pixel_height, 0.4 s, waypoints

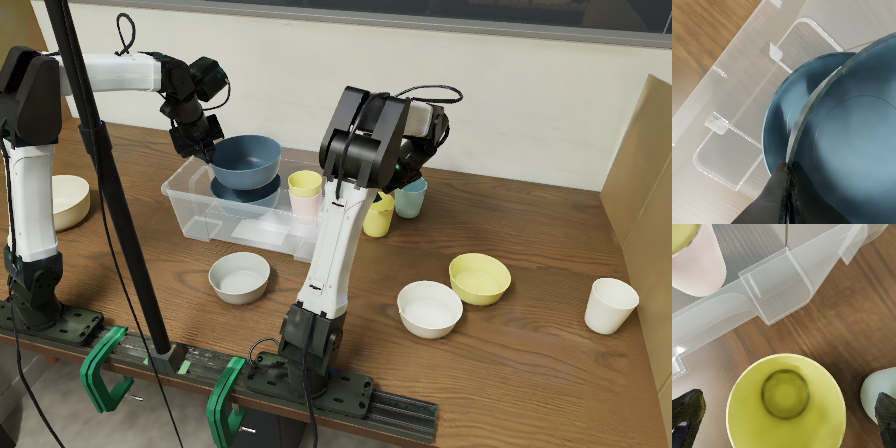R 95 613 905, -39 82 42, 74 0 68, 93. L -282 568 956, 6 93 36, 92 -19 35, 3. Camera 728, 0 62 79, 100 -1 0

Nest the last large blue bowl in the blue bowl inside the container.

R377202084498500501501 L209180106501497503497
